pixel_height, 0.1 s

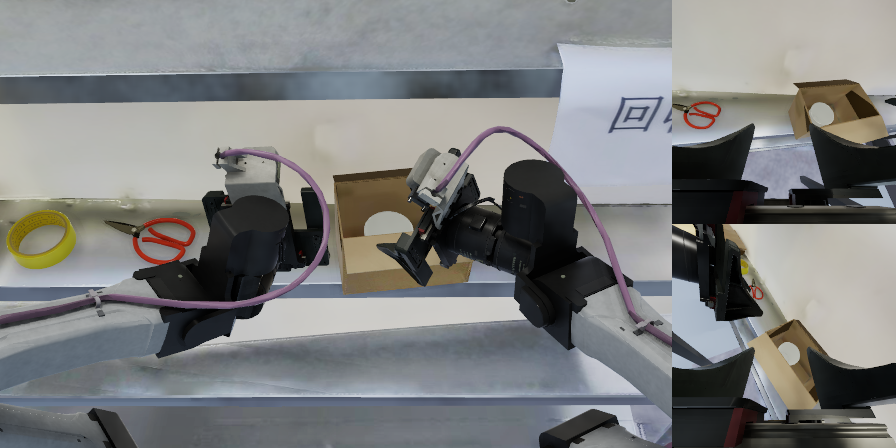R 67 637 529, -79 19 58, 50 -32 80, 85. L -79 670 550, 16 27 95, 98 -16 -12, 87. Camera 850, -2 77 63, 100 2 0

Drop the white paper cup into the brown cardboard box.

R409222206493514498502 L285222180
